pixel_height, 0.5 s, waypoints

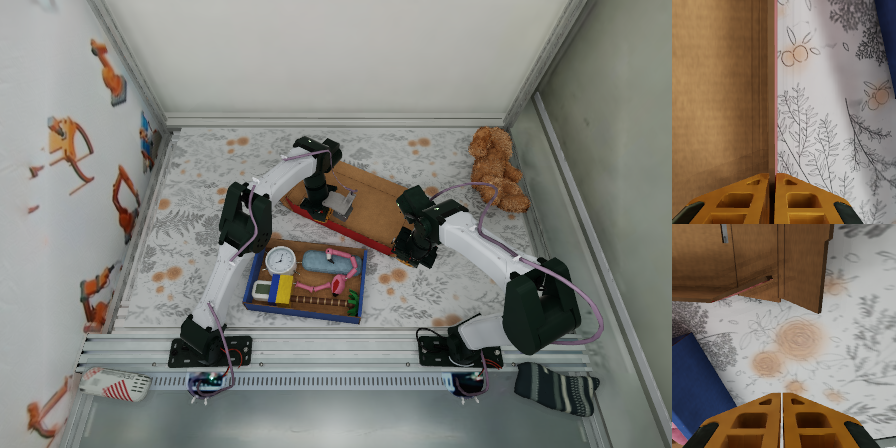R 180 858 391, -15 99 6, 87 16 -46, 0. L -30 908 544, 16 96 -22, -46 -13 -88, 2. Camera 946, 0 87 50, 100 0 0

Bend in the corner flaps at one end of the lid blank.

R393265020501502501500 L326218038500500498498
